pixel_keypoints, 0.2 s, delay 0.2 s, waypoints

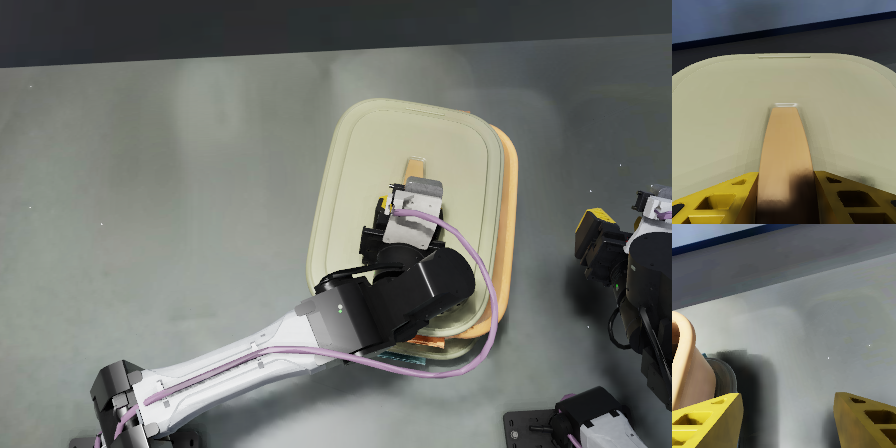R 347 -2 828, 11 -63 77, 98 20 2, 48. L 94 -25 855, 18 -73 66, 98 18 -7, 26. Camera 1118, 0 -32 -95

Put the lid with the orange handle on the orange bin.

R805600499753489500810505500 L576584487592468484576465482
